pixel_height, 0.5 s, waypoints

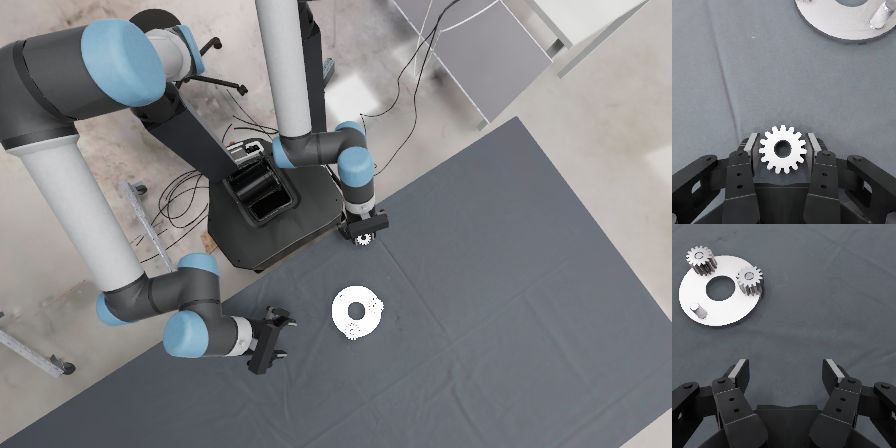R -122 820 -142, 50 85 -17, -32 0 -95, 65. L 78 896 119, 13 90 -43, -95 0 -30, 39. Camera 926, 0 99 17, 100 0 0

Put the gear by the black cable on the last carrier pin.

R286338106500500500501 L364238076500500500479
